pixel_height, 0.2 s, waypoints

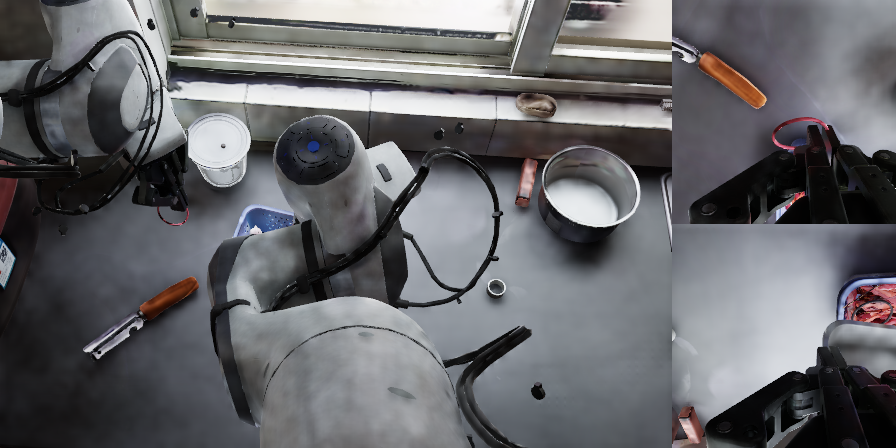R 24 833 430, 13 97 22, -94 5 33, 3. L -214 836 501, 11 99 -12, 24 9 97, 6. Camera 966, 0 87 49, 100 0 0

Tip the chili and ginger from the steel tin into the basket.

R389261127459487526497 L178201130501500501495
